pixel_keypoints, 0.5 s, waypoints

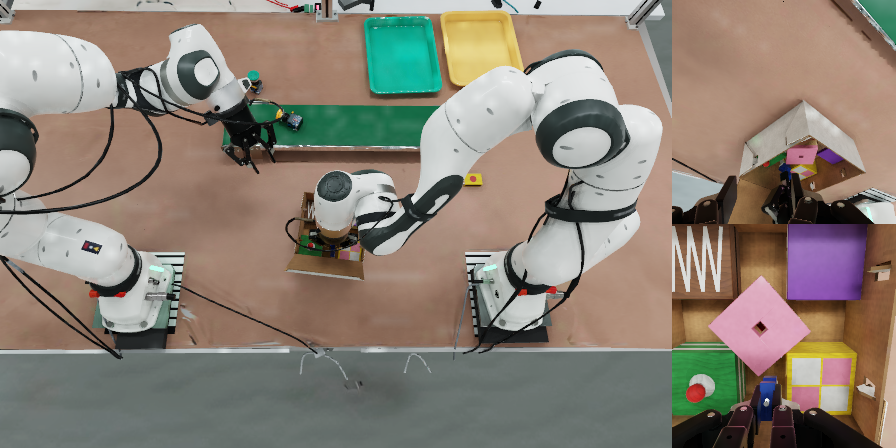R -8 64 1090, -1 39 92, 99 11 -3, 12. L -189 -157 1021, 36 71 60, 79 -58 21, 49. Camera 1124, 1 -33 -95

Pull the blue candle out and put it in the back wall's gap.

R496512506492536504499537505 L406353500438402499419421501
